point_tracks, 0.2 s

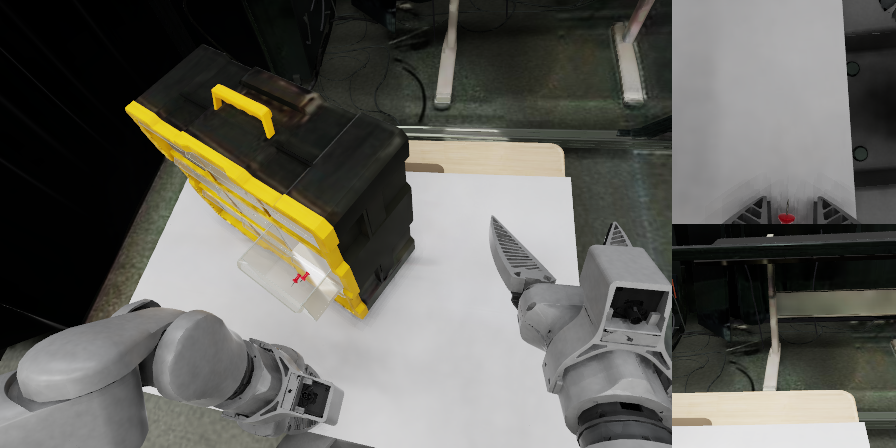R 259 7 465, 23 -57 79, 97 6 -24, 119. L -29 274 583, 32 52 79, -26 85 -45, 22. Base. Camera 640, -20 -50 -85
0: (577.1, 302.5, 0.371)
1: (489.6, 225.9, 0.482)
2: (617.3, 233.5, 0.448)
10: (282.2, 392.5, 0.488)
11: (312.7, 421.0, 0.574)
12: (320.5, 391.5, 0.592)
base: (0.000, 0.000, 0.000)

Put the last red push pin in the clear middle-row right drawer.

0: (577.1, 302.6, 0.371)
1: (489.6, 226.0, 0.482)
2: (617.3, 233.6, 0.448)
10: (283.0, 392.1, 0.488)
11: (313.4, 420.7, 0.574)
12: (321.4, 390.6, 0.593)
